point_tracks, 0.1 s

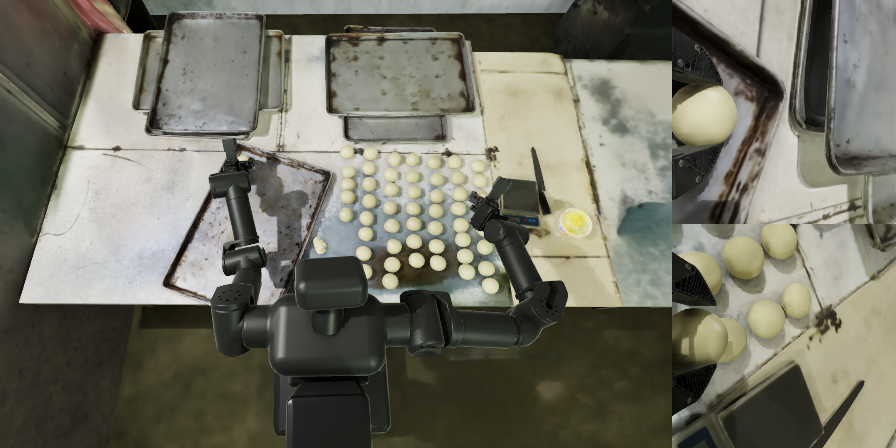R 571 -96 1302, 33 -31 89, 86 49 -15, 54. L -389 -265 1416, -7 -40 91, 99 -10 3, 55. Camera 1274, 1 -33 -95
0: (485.3, 207.3, 1.194)
1: (474.5, 194.7, 1.307)
2: (492.2, 203.7, 1.296)
10: (238.0, 168.2, 1.306)
11: (252.5, 160.2, 1.417)
12: (234.7, 161.9, 1.414)

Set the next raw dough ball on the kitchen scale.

0: (501.7, 202.5, 1.199)
1: (492.7, 190.6, 1.311)
2: (509.1, 200.9, 1.297)
10: (237.5, 168.8, 1.307)
11: (253.7, 160.7, 1.419)
12: (231.7, 162.5, 1.414)
